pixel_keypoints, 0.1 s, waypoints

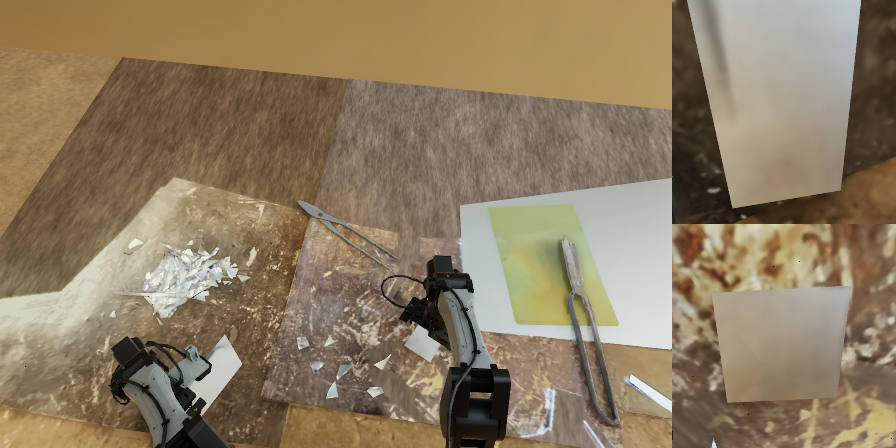R 226 272 1062, -3 60 80, 81 48 -33, 98. L -354 404 976, 0 57 82, 83 46 -32, 98. Camera 1099, 0 -55 -84

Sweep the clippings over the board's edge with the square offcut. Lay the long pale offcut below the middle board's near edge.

R599644523569654520610694522 L332757527367798525331753524
